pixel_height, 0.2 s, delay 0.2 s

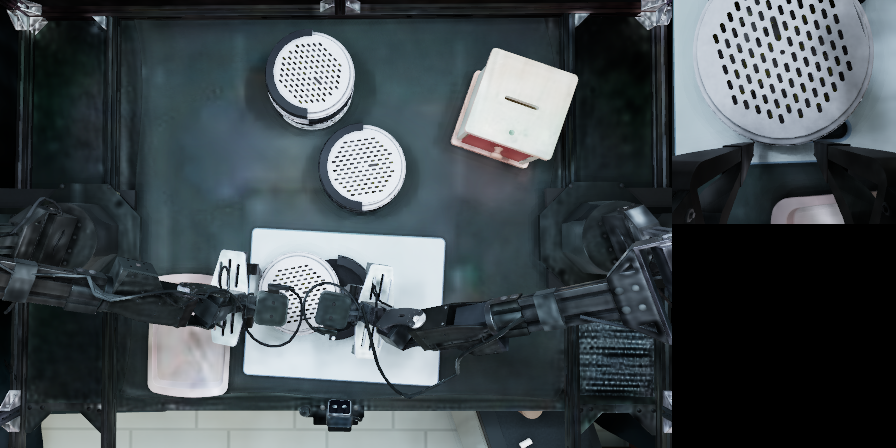R 9 823 -107, -48 87 9, -18 0 -98, 6. L -155 830 -95, 33 94 -2, -10 1 -100, 51. Camera 867, -1 100 3, 100 1 0

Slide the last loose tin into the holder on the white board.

R341294046501499503499 L265293049498502492499
